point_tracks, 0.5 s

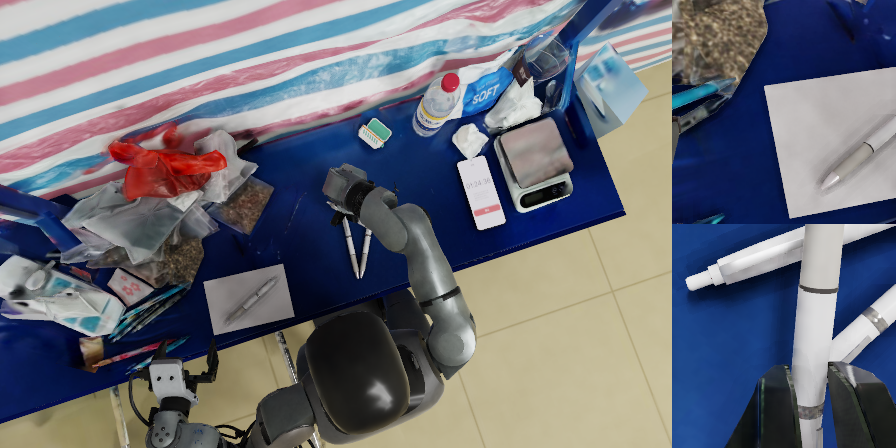R 39 -16 1139, 10 34 94, -49 84 -25, 11. L -262 216 980, 2 -74 67, 100 -2 -5, 82. Camera 1182, 0 -11 -99
0: (350.5, 193.5, 1.027)
1: (358.3, 210.0, 1.143)
2: (351.2, 222.3, 1.135)
10: (174.4, 410.5, 0.900)
11: (217.4, 345.1, 0.977)
12: (161.2, 345.4, 0.983)

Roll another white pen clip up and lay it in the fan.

0: (350.2, 196.8, 1.032)
1: (348.9, 222.3, 1.143)
2: (340.9, 231.5, 1.131)
10: (174.3, 410.6, 0.900)
11: (217.3, 345.1, 0.977)
12: (161.1, 345.5, 0.983)
